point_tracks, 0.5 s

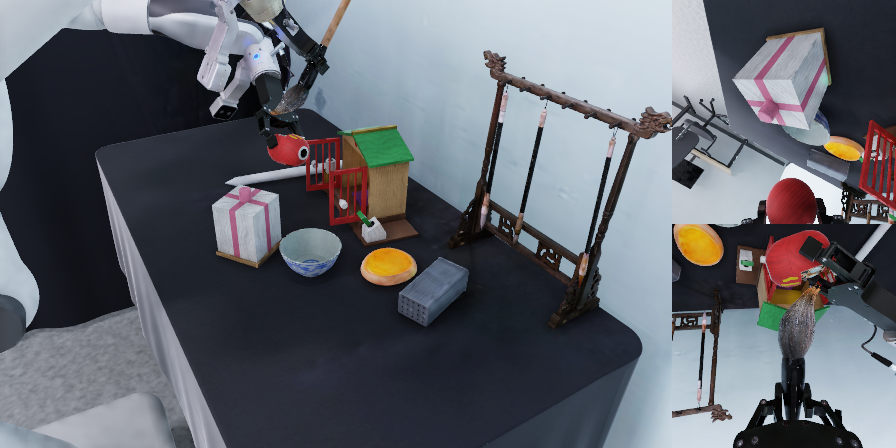R -33 -264 891, 46 35 82, -59 -57 57, 22. L -93 -147 985, 27 92 -29, 65 4 76, 56. Camera 621, 0 -84 -54
0: (275.2, 13.8, 0.793)
1: (323.1, 67.5, 0.879)
2: (308.4, 57.4, 0.903)
10: (268.7, 86.1, 1.019)
11: (299.4, 145.5, 1.014)
12: (268.9, 138.9, 0.956)

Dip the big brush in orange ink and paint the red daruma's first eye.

0: (277.9, 22.6, 0.806)
1: (322.6, 73.3, 0.896)
2: (312.2, 66.0, 0.913)
10: (268.6, 86.2, 1.019)
11: (297.4, 145.2, 1.010)
12: (271.0, 139.5, 0.960)
